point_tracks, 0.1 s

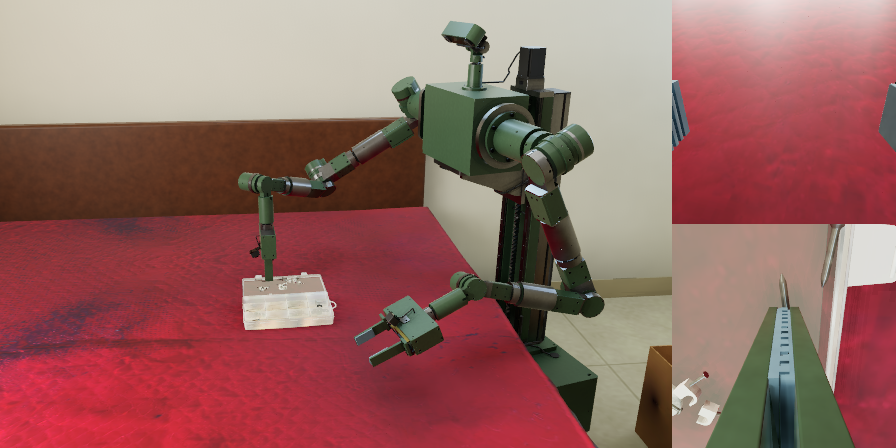R -202 158 2056, 1 96 26, -15 -26 95, 0. L 72 279 1518, -87 46 -16, -33 -33 88, 86. Camera 874, 0 -94 -34
0: (267.4, 238.4, 2.024)
1: (269.2, 277.6, 2.047)
2: (268.8, 275.4, 2.066)
10: (414.4, 323.2, 1.537)
11: (359.6, 337.7, 1.565)
12: (377.5, 361.2, 1.471)

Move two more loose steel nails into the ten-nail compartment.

0: (265.5, 239.4, 2.016)
1: (267.3, 278.8, 2.038)
2: (267.0, 276.6, 2.057)
10: (414.4, 322.6, 1.534)
11: (359.5, 337.2, 1.562)
12: (377.4, 360.6, 1.468)
